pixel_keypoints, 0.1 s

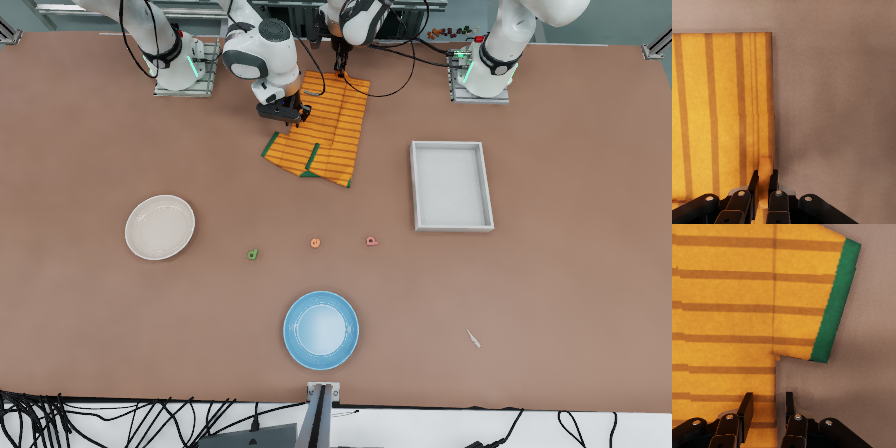R -144 -335 1077, -1 31 95, -98 -20 6, 31. L 20 -525 1133, -1 32 95, 22 -92 32, 12. Camera 930, 1 -32 -95

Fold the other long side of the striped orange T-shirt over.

R452314502462352501450349501 L507231500507272498505278502
